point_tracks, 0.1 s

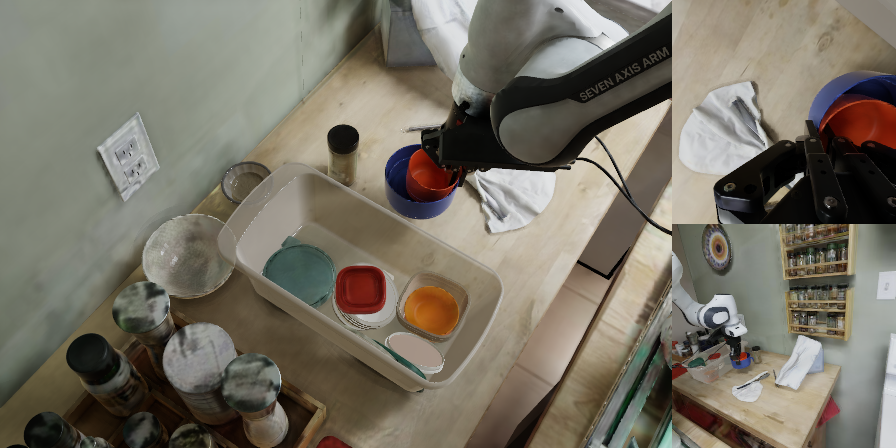R 175 -69 939, -7 53 85, -100 -9 -2, 8. Camera 869, 0 -52 -85
0: (477.5, 121.6, 0.838)
1: (466.1, 177.2, 0.940)
2: (447.0, 175.5, 0.939)

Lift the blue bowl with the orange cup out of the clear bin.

0: (467.5, 140.0, 0.878)
1: (454.1, 190.7, 0.980)
2: (441.0, 189.6, 0.979)
